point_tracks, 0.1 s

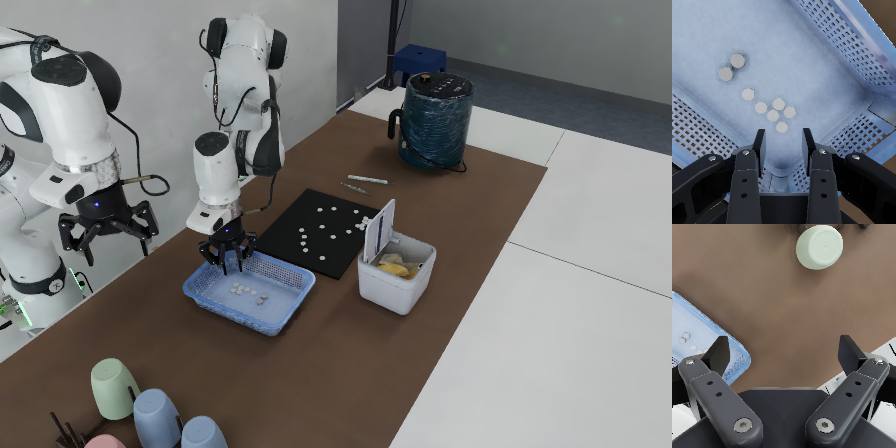R -383 61 923, -2 79 62, -95 17 -25, 88. L -251 106 1265, 0 79 62, -95 19 -24, 34. Camera 943, 1 -79 -62
0: (101.9, 203.5, 0.849)
1: (151.2, 252.9, 0.936)
2: (86.9, 264.3, 0.910)
10: (226.0, 229.1, 1.191)
11: (221.2, 270.1, 1.259)
12: (243.5, 265.5, 1.272)

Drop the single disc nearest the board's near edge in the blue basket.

0: (101.9, 203.4, 0.849)
1: (151.1, 252.9, 0.936)
2: (86.8, 264.3, 0.910)
10: (243.0, 203.1, 1.219)
11: (236.5, 244.3, 1.287)
12: (258.3, 240.5, 1.300)
